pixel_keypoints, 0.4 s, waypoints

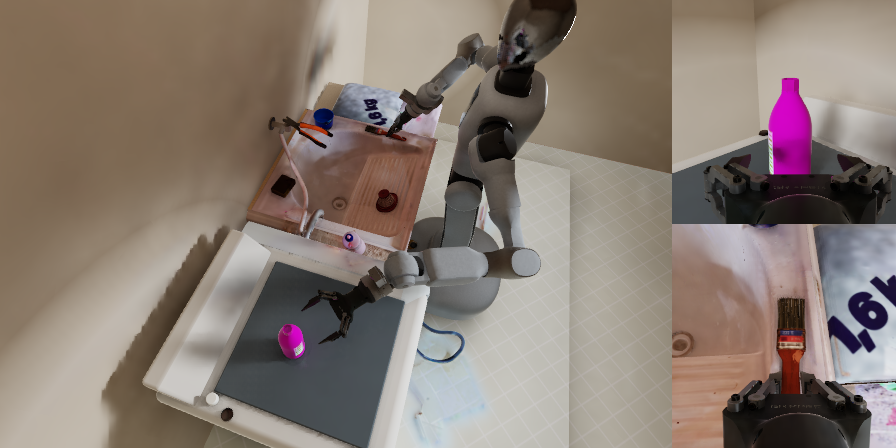R 245 -426 1783, -45 33 83, 37 -78 51, 23. L -72 279 1025, -86 51 -8, -48 -73 48, 102. Camera 1261, 0 -55 -84

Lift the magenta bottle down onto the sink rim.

R567344500551368503552363497 L493638494448649490464698500
